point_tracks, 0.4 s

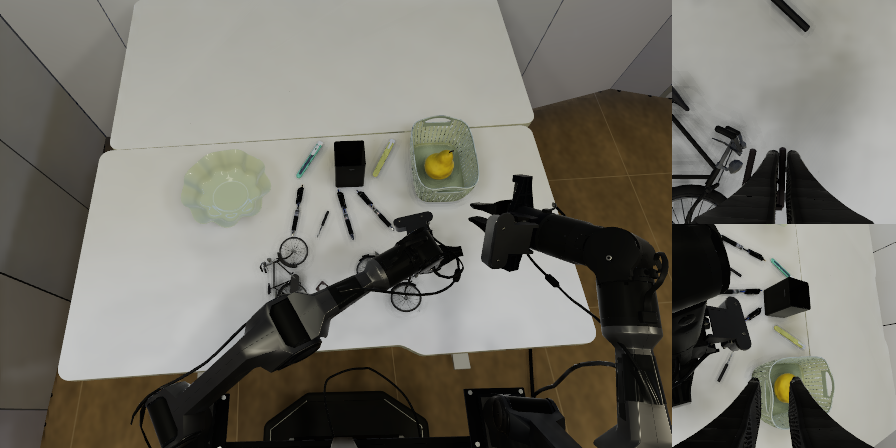R 233 -18 683, -49 -25 84, 4 -96 -26, 14. L 203 82 921, 27 17 95, 95 -23 -23, 3. Camera 960, -1 -42 -91
0: (545.7, 232.7, 0.583)
1: (477.5, 223.4, 0.688)
2: (480.2, 203.0, 0.679)
10: (424.5, 255.7, 0.807)
11: (433.3, 260.0, 0.918)
12: (423.1, 262.1, 0.924)

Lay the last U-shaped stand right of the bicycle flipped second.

0: (545.6, 232.7, 0.583)
1: (477.4, 223.6, 0.688)
2: (480.1, 202.6, 0.678)
10: (429.4, 265.2, 0.848)
11: (437.6, 269.0, 0.959)
12: (428.8, 269.9, 0.964)
